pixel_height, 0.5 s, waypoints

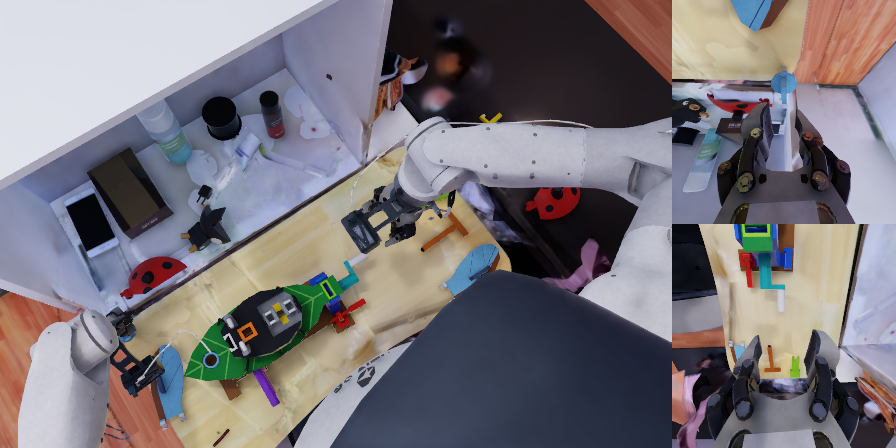R 83 994 300, -32 93 -20, -53 0 85, 61. L -422 1065 124, -16 96 22, -79 1 -62, 30. Camera 1150, 0 95 30, 100 0 0

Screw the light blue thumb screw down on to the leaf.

R444180089506502489501 L114329086500500500501
